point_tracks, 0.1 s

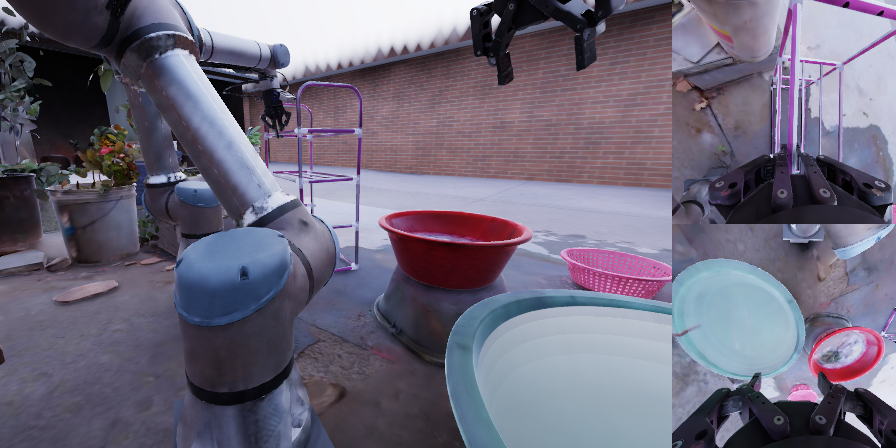R 257 -184 379, 41 81 42, -46 -21 86, 88. L -235 -371 1267, 15 94 32, 88 -27 39, 14. Camera 487, 0 -97 -24
0: (527.8, -35.6, 0.329)
1: (593.6, 66.3, 0.333)
2: (502.1, 84.5, 0.426)
10: (273.4, 104.4, 1.229)
11: (283.4, 134.3, 1.274)
12: (275.7, 135.6, 1.260)

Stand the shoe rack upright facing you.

10: (272.8, 105.6, 1.229)
11: (281.1, 135.8, 1.270)
12: (276.4, 136.5, 1.262)
